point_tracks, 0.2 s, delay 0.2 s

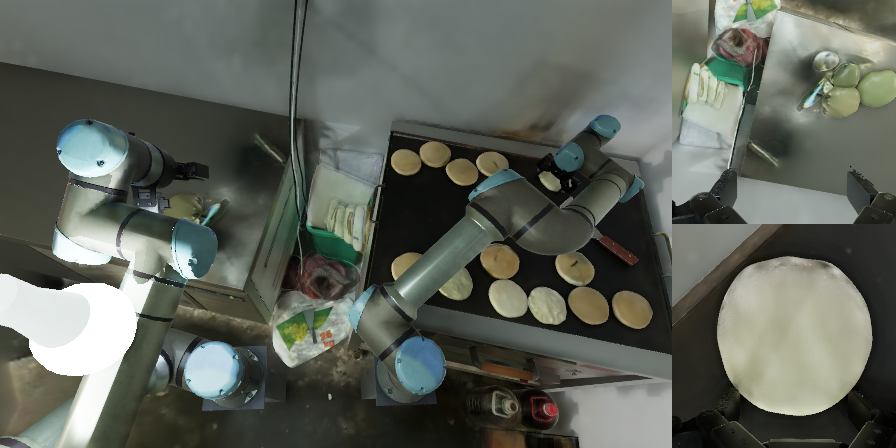R 771 -143 1318, -2 45 89, 58 73 -36, 88. L -339 -104 787, -4 -1 100, -100 3 -4, 88. Camera 1094, 2 -46 -89
0: (566.3, 165.1, 1.211)
1: (535.6, 174.7, 1.338)
2: (558.8, 195.2, 1.299)
10: (155.7, 168.5, 0.667)
11: (155.6, 176.9, 0.785)
12: (205.8, 175.7, 0.789)

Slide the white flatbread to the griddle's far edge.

0: (569.7, 161.7, 1.193)
1: (538.3, 171.8, 1.320)
2: (561.8, 192.4, 1.281)
